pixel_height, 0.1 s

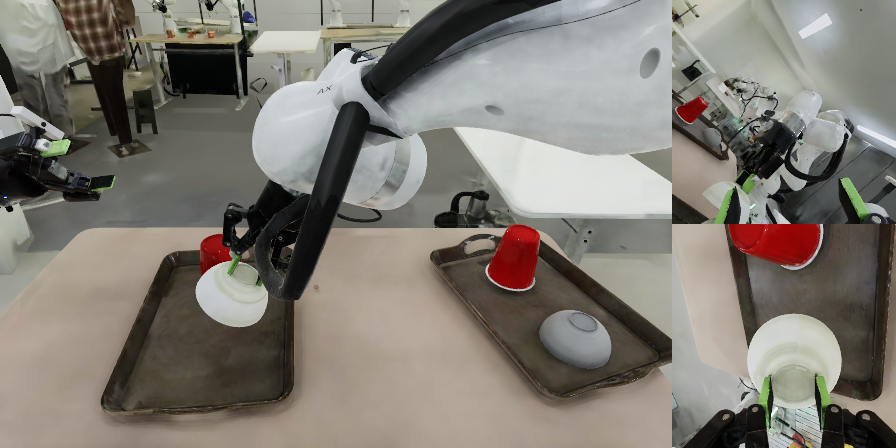R -129 388 471, -50 87 -1, 87 50 0, 41. L -372 265 571, 97 -20 -12, -23 -84 -48, 84. Camera 576, 0 54 84, 100 -1 0

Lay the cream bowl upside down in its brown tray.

R225287162500500474487 L067161319500501500501
